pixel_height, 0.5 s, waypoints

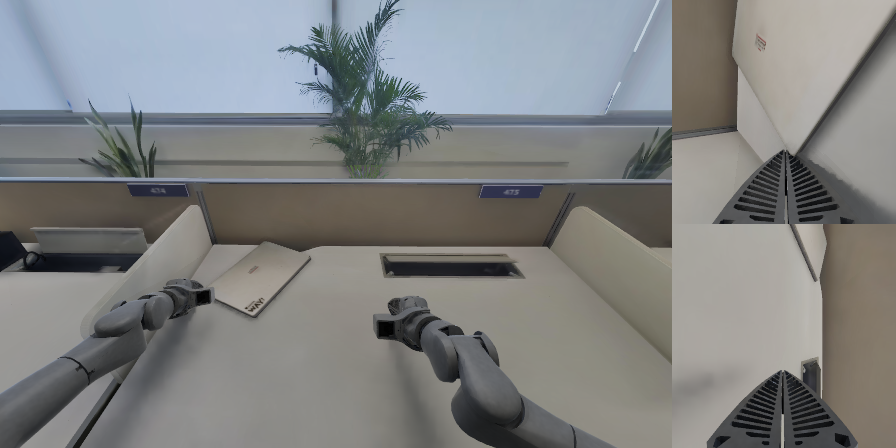R 156 590 518, -11 58 81, -1 -81 58, 0. L -451 652 643, -14 59 80, 10 81 -58, 0. Base. Camera 670, 0 53 85, 100 0 0

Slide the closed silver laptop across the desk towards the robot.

R378303074499501501500 L205291016500508500500 B500500501
